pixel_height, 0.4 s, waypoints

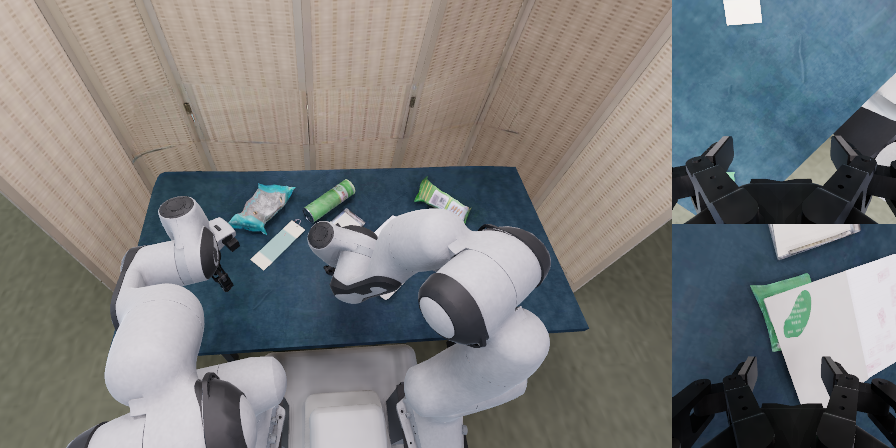R 61 1051 556, 27 93 25, 83 -35 43, 57. L -314 938 452, 1 100 -1, 72 -1 -69, 85. Camera 1165, 1 83 56, 100 -2 0

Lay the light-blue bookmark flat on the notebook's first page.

R324251102494546514505 L217278228500500501501
